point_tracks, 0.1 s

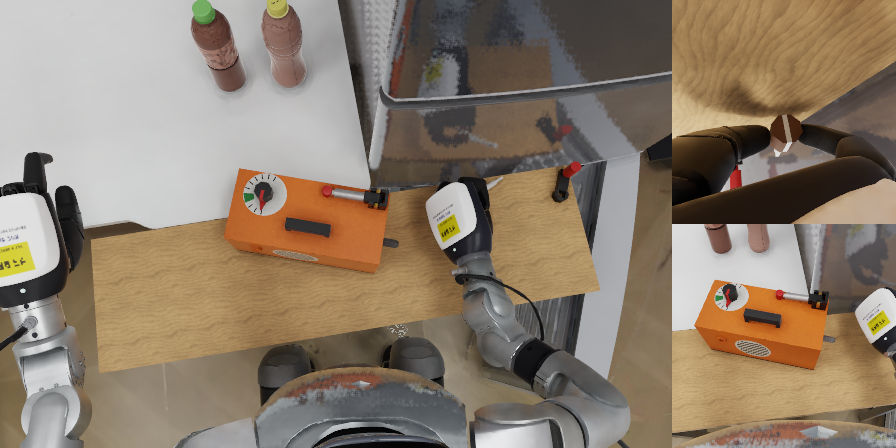R 238 -47 897, 44 -36 82, -66 -75 2, 23, tips -19 102 187, -19 139 194, -18 100 111, -38 101 108, -57 106 101. L -343 -57 629, -4 -66 75, -13 -74 -66, 33, tips 10 98 191, 12 147 196, 12 102 112, 31 108 109, 50 113 101. Camera 891, 0 -21 -98
0: (455.5, 221.7, 0.798)
1: (480.8, 206.5, 0.897)
2: (464.5, 188.1, 0.898)
3: (-0.019, 0.102, 0.187)
4: (-0.019, 0.139, 0.194)
5: (-0.018, 0.100, 0.111)
6: (-0.038, 0.101, 0.108)
7: (-0.057, 0.106, 0.101)
10: (12.6, 245.4, 0.540)
11: (44.2, 159.4, 0.612)
12: (65.6, 194.3, 0.647)
13: (0.010, 0.098, 0.191)
14: (0.012, 0.147, 0.196)
15: (0.012, 0.102, 0.112)
16: (0.031, 0.108, 0.109)
17: (0.050, 0.113, 0.101)

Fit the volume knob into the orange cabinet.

0: (454.6, 235.5, 0.788)
1: (470.8, 206.4, 0.886)
2: (461.9, 198.9, 0.886)
6: (-0.038, 0.101, 0.107)
10: (12.7, 245.6, 0.539)
11: (43.0, 157.4, 0.610)
12: (66.8, 196.4, 0.649)
